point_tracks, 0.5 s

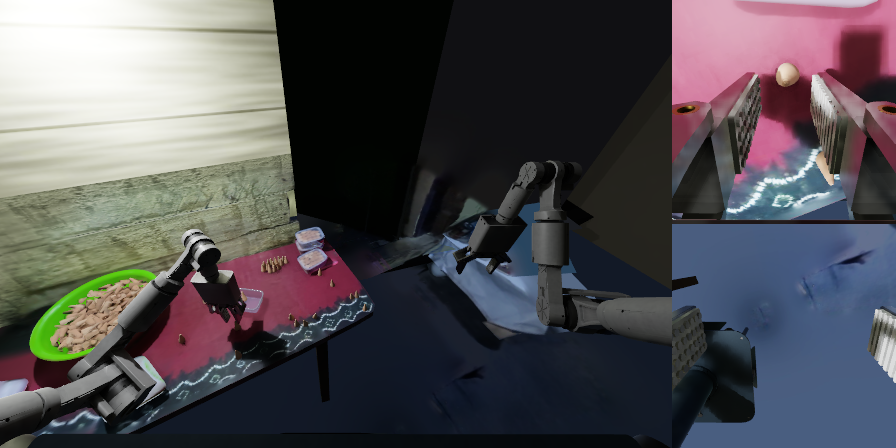R 413 143 688, 0 77 63, 100 0 0, 81. L -322 291 713, -1 79 61, 100 5 -5, 28. Base. Camera 728, 0 -79 -61
0: (490.3, 242.6, 0.612)
1: (456.6, 271.4, 0.688)
2: (490.0, 271.3, 0.688)
10: (221.2, 294.1, 0.639)
11: (240.3, 318.0, 0.711)
12: (225.2, 316.9, 0.714)
base: (0.000, 0.000, 0.000)

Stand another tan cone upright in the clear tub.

0: (490.2, 242.6, 0.612)
1: (456.6, 271.5, 0.688)
2: (490.0, 271.3, 0.688)
10: (226.6, 302.1, 0.659)
11: (245.2, 324.7, 0.730)
12: (229.7, 323.5, 0.733)
base: (0.000, 0.000, -0.001)
